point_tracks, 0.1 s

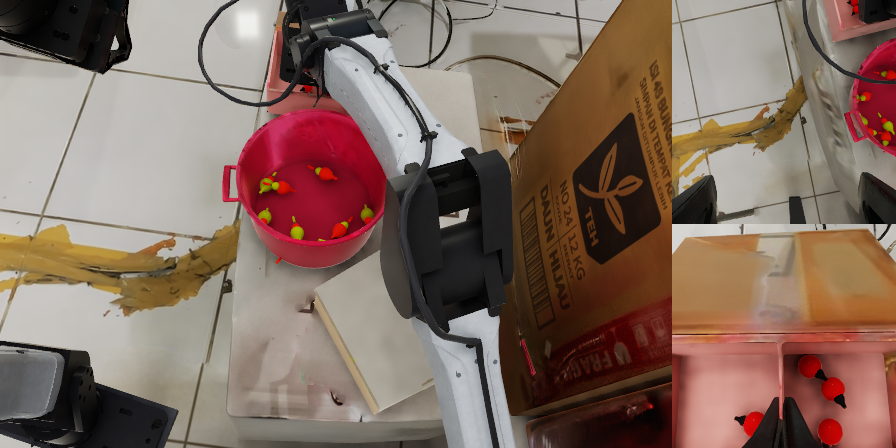R -21 -225 823, -4 -20 98, 99 12 6, 2. L -214 -159 493, 5 0 100, 95 31 -4, 70. Camera 1049, 10 -41 -91
0: (322.4, 56.9, 0.706)
1: (313.4, 62.3, 0.823)
2: (329.2, 64.4, 0.824)
10: (-10.9, -27.2, 0.373)
11: (130.3, 49.4, 0.491)
12: (30.7, 18.1, 0.495)

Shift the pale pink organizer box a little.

0: (322.6, 63.4, 0.715)
1: (314.2, 69.3, 0.832)
2: (328.2, 71.0, 0.834)
10: (-10.8, -27.4, 0.373)
11: (130.7, 49.5, 0.491)
12: (30.4, 18.1, 0.495)
